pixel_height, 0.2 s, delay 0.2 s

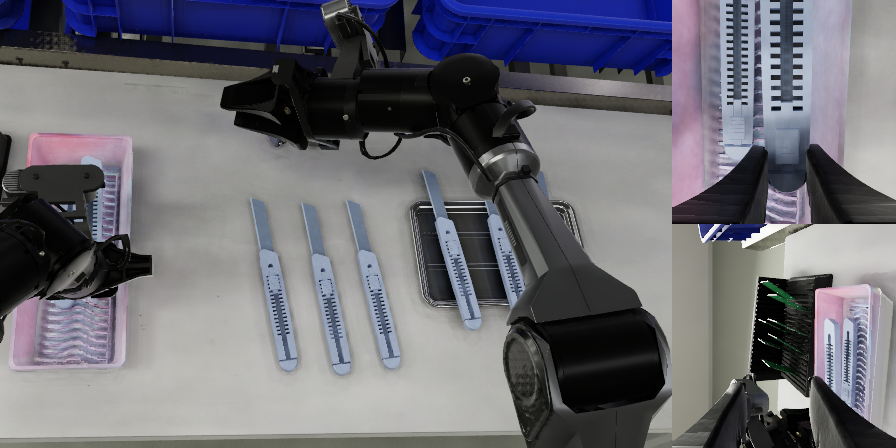R 19 622 436, -89 42 20, 44 89 11, 31. L -124 788 318, 2 96 29, 99 -5 10, 21. Camera 875, 16 88 45, 98 -18 0

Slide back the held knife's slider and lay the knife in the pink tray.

R249107246497500499499 L081275086500503506479
